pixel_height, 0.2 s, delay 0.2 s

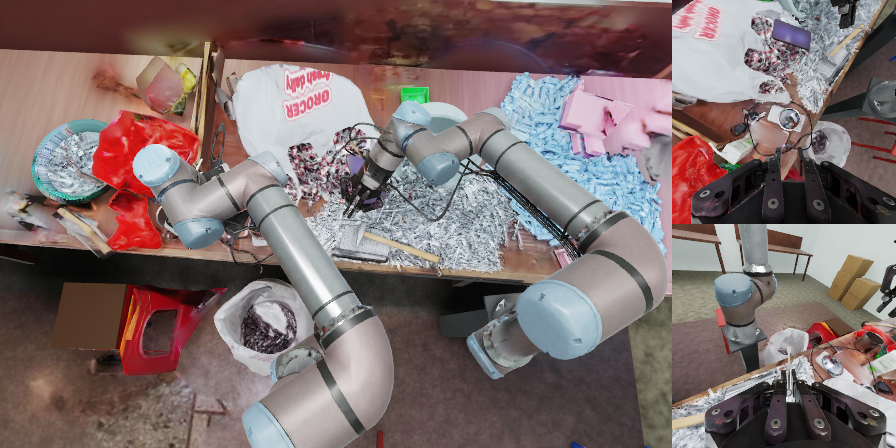R 32 1000 312, -45 74 -50, -84 -16 52, 10. L -291 947 300, 9 100 4, 44 0 -90, 27. Camera 1208, 0 96 27, 100 0 0

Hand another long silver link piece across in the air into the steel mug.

R311205273474540511491 L256208324503500496500
